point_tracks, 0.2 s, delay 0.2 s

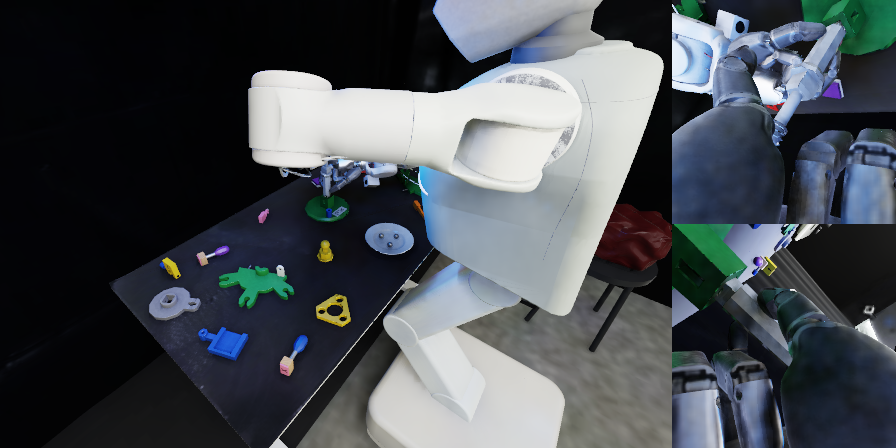R -28 -119 1030, -54 81 -21, 77 38 -51, 22, tips -45 -79 200, -44 -110 200, -26 -76 100, -5 -78 93, 13 -85 83. L -45 -171 936, 33 58 74, -81 -24 54, 96, tips -57 45 197, -61 158 196, -25 77 99, -4 79 94, 15 84 84. Camera 622, 0 -79 -62
0: (346.9, 160.1, 1.055)
1: (322.9, 186.0, 1.040)
2: (332.5, 190.0, 1.019)
3: (-0.045, -0.079, 0.200)
4: (-0.044, -0.110, 0.200)
5: (-0.026, -0.076, 0.100)
6: (-0.005, -0.078, 0.093)
7: (0.013, -0.085, 0.083)
10: (305.1, 135.3, 0.847)
11: (306.5, 164.5, 0.967)
12: (336.7, 169.8, 0.904)
13: (-0.057, 0.045, 0.197)
14: (-0.061, 0.158, 0.196)
15: (-0.025, 0.077, 0.099)
16: (-0.004, 0.079, 0.094)
17: (0.015, 0.084, 0.084)

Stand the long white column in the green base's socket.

0: (347.1, 161.6, 1.059)
1: (325.6, 188.5, 1.039)
2: (330.2, 190.5, 1.029)
10: (305.1, 135.4, 0.847)
11: (306.5, 164.5, 0.967)
12: (336.7, 169.9, 0.904)
